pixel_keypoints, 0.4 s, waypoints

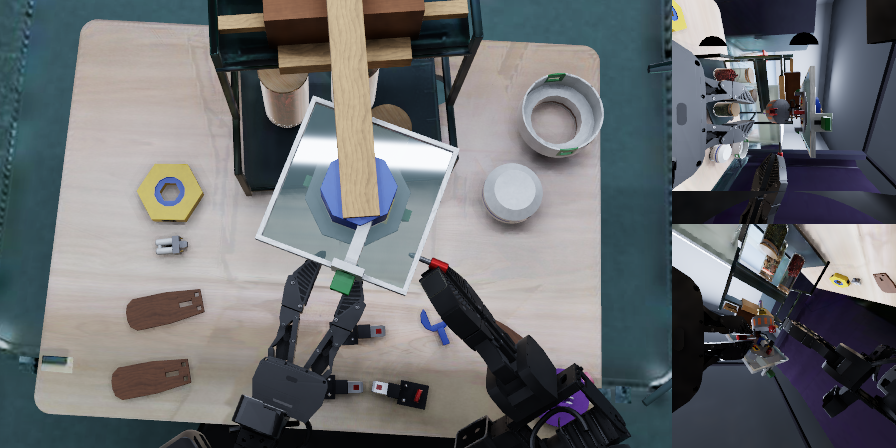R 109 60 900, -65 -75 -13, -22 35 -91, 11. L 0 50 960, 36 -91 19, 93 35 -7, 34. Camera 1206, 0 -20 -98

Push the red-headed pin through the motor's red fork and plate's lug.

R654693480583572460579589473 L462713500520577500480554500
